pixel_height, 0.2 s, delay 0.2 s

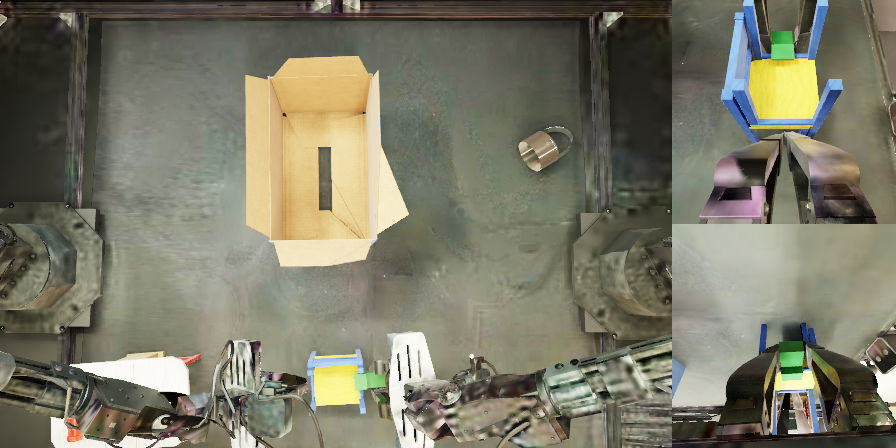R 50 789 -148, -34 94 -1, 6 1 -100, 21. L -62 782 -155, 74 68 3, 4 0 -100, 0. Camera 848, -1 99 10, 100 1 0

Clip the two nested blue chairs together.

R374379059500501500479 L300385066500501500500
